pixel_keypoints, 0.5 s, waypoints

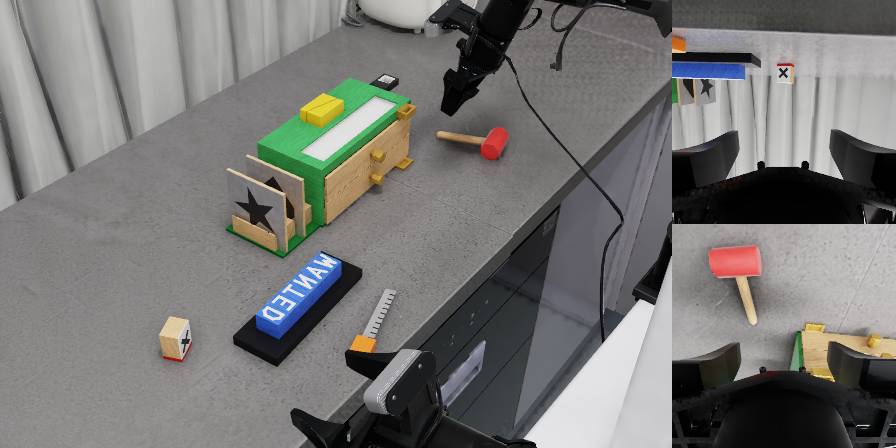R 197 -205 1323, -28 61 74, -50 56 -66, 84. L -5 177 894, -78 -28 56, -61 52 -59, 89. Camera 806, 0 -78 -63

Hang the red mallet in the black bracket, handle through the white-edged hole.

R681249544668318538647365535 L589819500462799500525701500
